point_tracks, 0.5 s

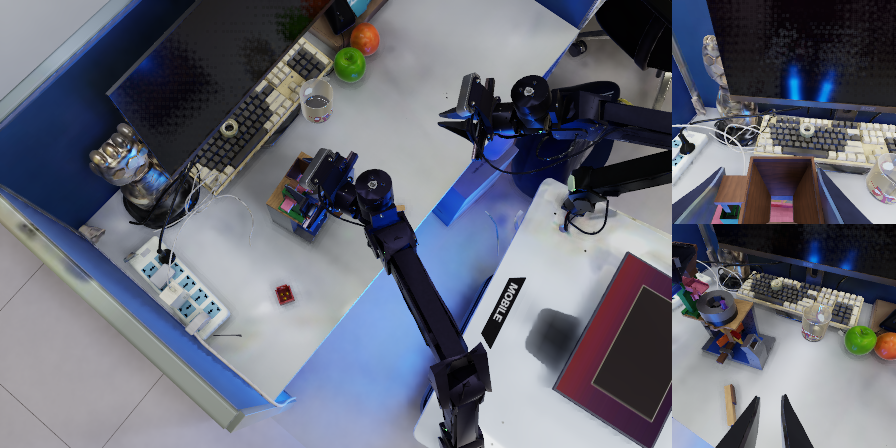R 211 -201 1145, -86 -6 50, 23 -93 28, 14. L -70 -92 1119, -82 -41 39, 52 -83 22, 61. Camera 1332, 0 -27 -96
0: (507.6, 118.7, 1.084)
1: (443.6, 128.2, 1.140)
2: (446.8, 112.6, 1.150)
10: (351.8, 200.6, 1.072)
11: (310.3, 158.2, 1.128)
12: (287.4, 192.8, 1.110)

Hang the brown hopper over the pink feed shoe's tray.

0: (507.6, 118.4, 1.084)
1: (443.6, 127.9, 1.140)
2: (446.8, 112.4, 1.149)
10: (351.7, 202.0, 1.083)
11: (309.2, 163.0, 1.139)
12: (290.1, 191.2, 1.123)
